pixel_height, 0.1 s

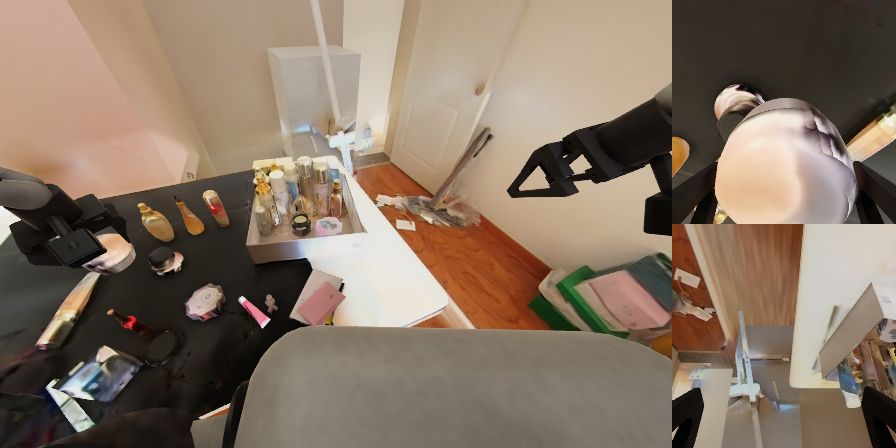R 315 195 282, -18 89 42, -92 0 -40, 89. L -441 329 252, -7 100 6, -62 0 -78, 73. Base. Camera 508, 0 71 70, 100 -1 0

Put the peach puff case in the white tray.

R537184313500500500500 L111246181499506500495
